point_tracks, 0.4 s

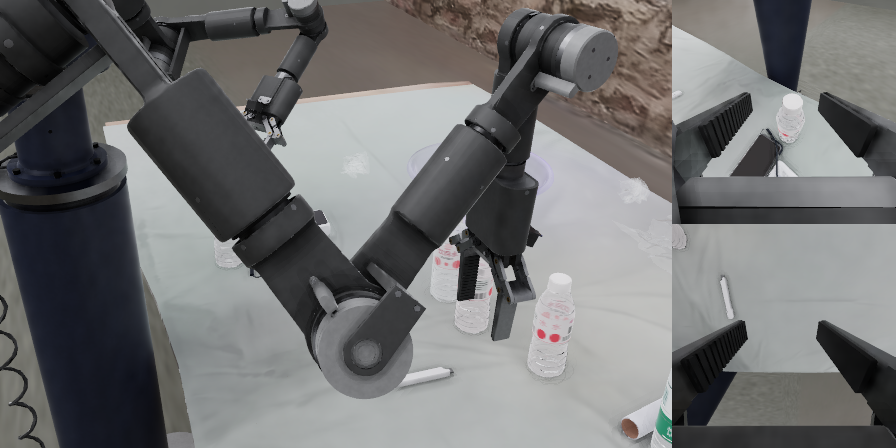R 175 112 879, -3 88 47, 34 45 -82, 74. L -189 -116 1397, -43 84 -32, -84 -25 48, 73. Camera 784, 0 -88 -48
0: (495.3, 229.7, 0.822)
1: (463.1, 296.5, 0.918)
2: (502.6, 340.7, 0.840)
10: (265.9, 113.2, 1.435)
11: (218.1, 158.2, 1.419)
12: (255.8, 168.6, 1.375)

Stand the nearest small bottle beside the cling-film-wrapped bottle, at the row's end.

0: (495.0, 229.7, 0.822)
1: (462.9, 296.5, 0.918)
2: (502.3, 340.7, 0.840)
10: (262.2, 111.8, 1.438)
11: (213.4, 156.0, 1.424)
12: (251.1, 166.9, 1.377)
